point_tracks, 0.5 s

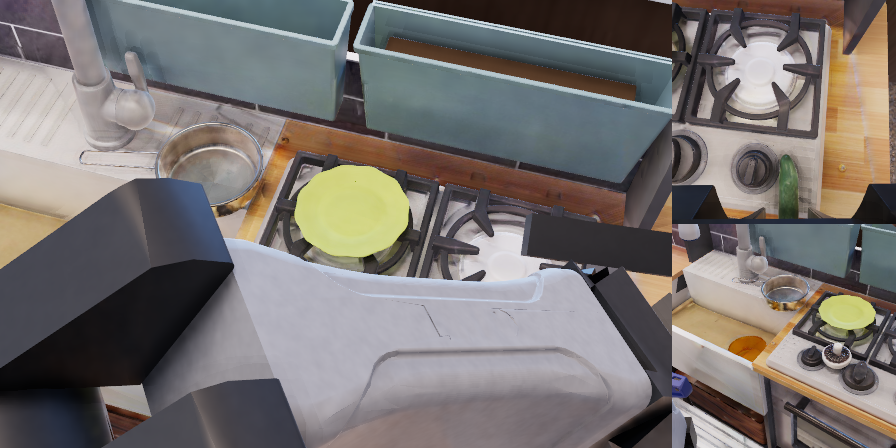R 148 146 599, 7 5 100, 99 14 -8, 36. Camera 628, 0 -56 -83
0: (576.4, 465.5, 0.479)
1: (501.6, 418.9, 0.601)
2: (580.0, 431.7, 0.597)

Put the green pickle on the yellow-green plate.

0: (576.6, 462.4, 0.488)
1: (503.0, 418.7, 0.610)
2: (580.0, 431.3, 0.606)
